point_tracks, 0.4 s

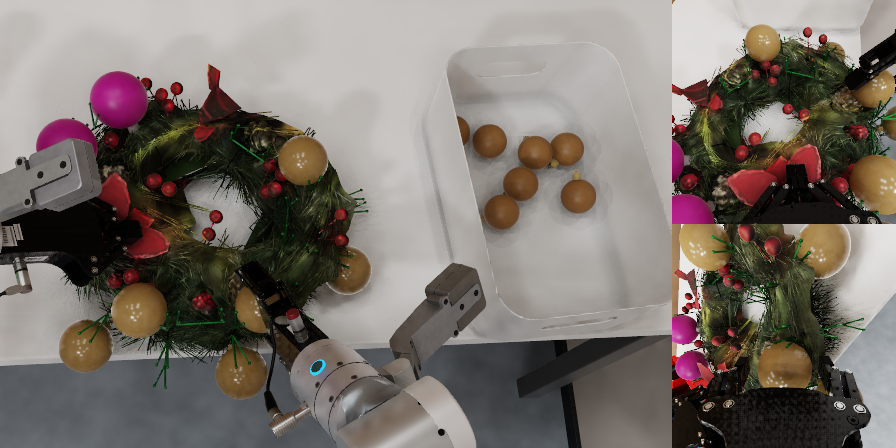R -67 75 794, -43 -27 86, 33 84 43, 67. L -187 8 796, 66 -1 75, 31 91 -27, 1. Camera 855, 17 -36 -92
0: (316.7, 358.7, 0.691)
1: (245.0, 266.9, 0.775)
2: (279.5, 342.7, 0.813)
10: (9.5, 235.0, 0.706)
11: (135.8, 242.8, 0.793)
12: (130.1, 222.2, 0.799)

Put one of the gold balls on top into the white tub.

0: (315.9, 358.2, 0.692)
1: (257.3, 294.5, 0.790)
2: (267.0, 315.9, 0.800)
10: (1.0, 250.7, 0.719)
11: (123.6, 260.4, 0.808)
12: (117.2, 238.3, 0.815)
